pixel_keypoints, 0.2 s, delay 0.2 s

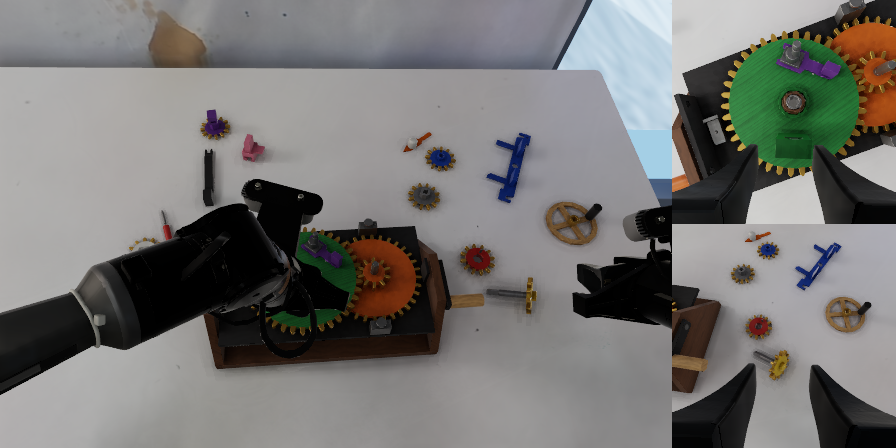R 304 53 545, -16 -16 97, 98 -16 13, 39. L -62 73 574, 6 22 97, 95 27 -12, 41. Camera 683, 2 -52 -85

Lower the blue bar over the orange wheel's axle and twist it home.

R858621500742576499793562501 L429572487477604487425580491
